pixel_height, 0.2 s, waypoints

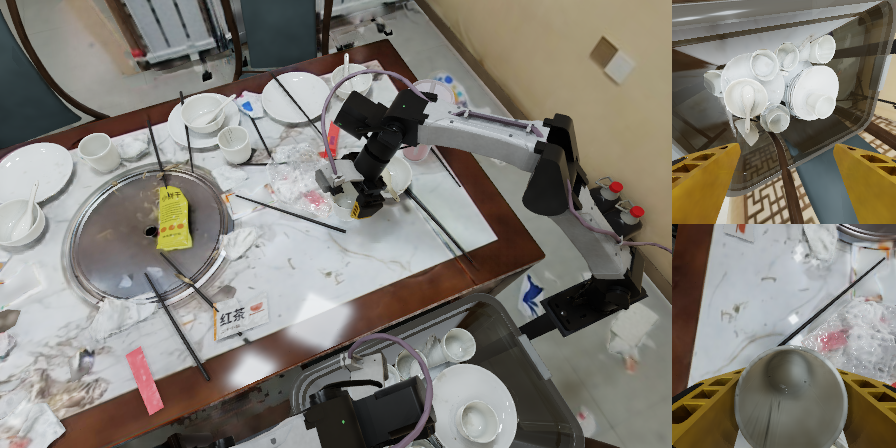R 21 699 428, -43 87 -24, -49 0 87, 72. L 88 712 16, 37 92 7, 91 -38 17, 93. Camera 1100, 0 88 47, 100 0 0

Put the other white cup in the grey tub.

R346199401500500500486 L388420397499502495501
